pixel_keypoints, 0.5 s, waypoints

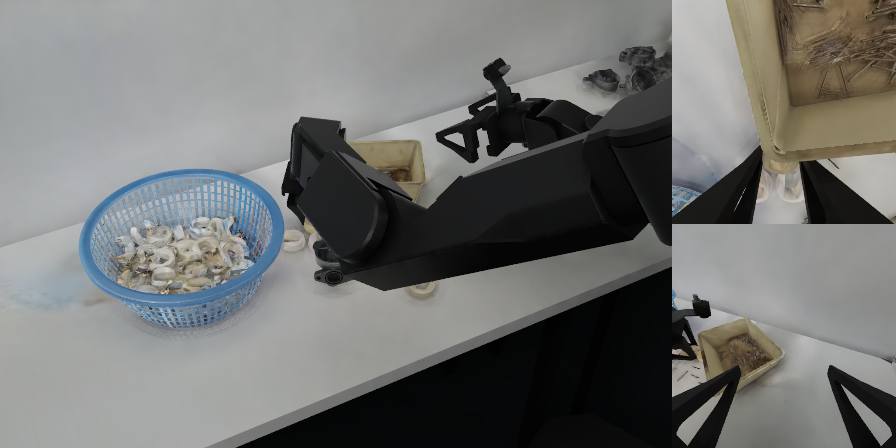R 200 -164 1339, -74 -10 66, 61 -51 61, 99. L -30 -8 1307, -3 67 74, 99 13 -7, 39. Camera 839, 0 -77 -64

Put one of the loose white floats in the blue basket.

L480330443489428444467417448
